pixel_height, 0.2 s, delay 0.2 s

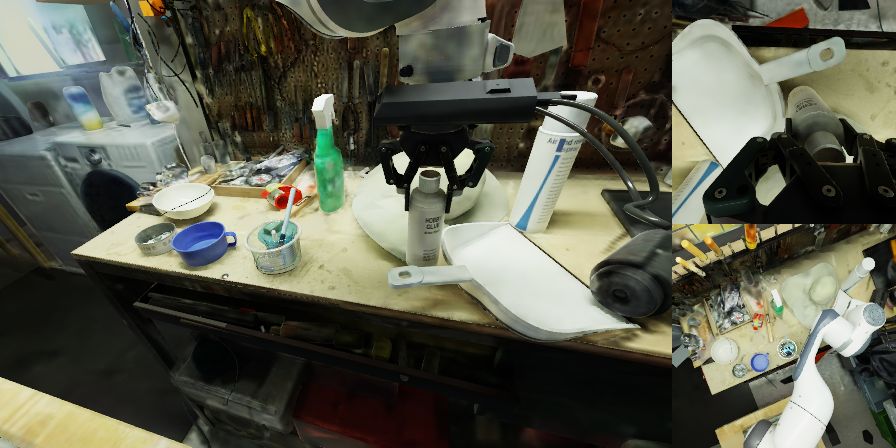R 117 215 359, 2 100 2, -96 1 27, 52. Camera 365, -5 55 83, 100 8 0

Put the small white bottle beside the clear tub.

R420200159498501502473
